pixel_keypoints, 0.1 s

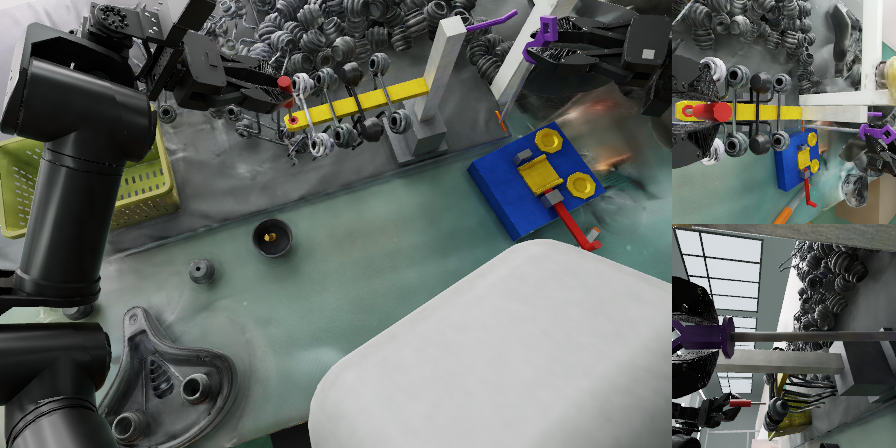R 305 -274 680, -91 -22 34, -31 93 -21, 24. L -78 -199 669, 74 -3 68, 30 91 -28, 18. Camera 894, 0 -29 -96

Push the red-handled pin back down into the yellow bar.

R788242500700223497698239504 L377282507452312510449297502
